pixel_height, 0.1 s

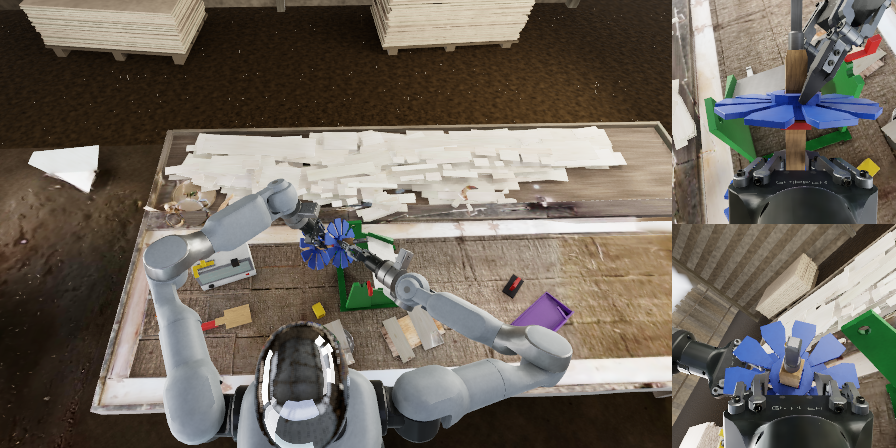R 46 1103 642, -64 32 70, 62 75 22, 54. L -12 1150 661, 47 88 -1, -21 10 -97, 22. Camera 1412, 1 84 55, 100 -2 0

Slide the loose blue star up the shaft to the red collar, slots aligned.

R343243305500500500459 L327245262500500500478
